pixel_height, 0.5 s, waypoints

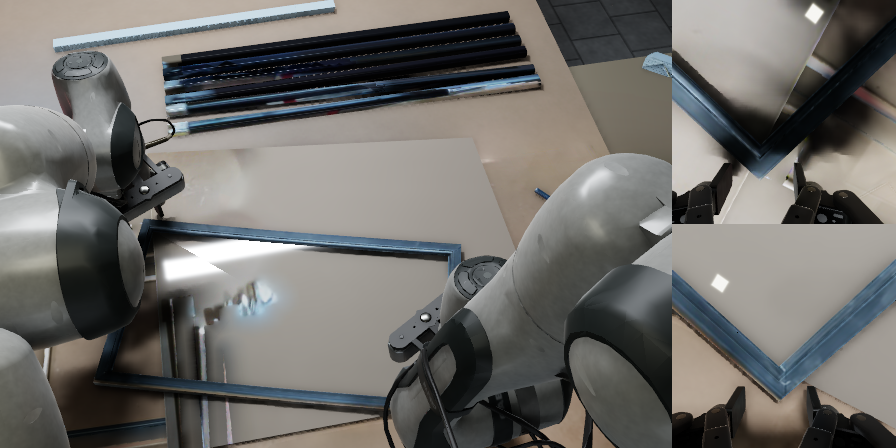R 175 969 321, 5 100 -7, 77 0 63, 56. L -323 966 652, 0 100 0, -78 0 -62, 56. Camera 986, 0 83 55, 100 0 0

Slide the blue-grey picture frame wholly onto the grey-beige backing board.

R458416013500500500501 L144221014500500500499
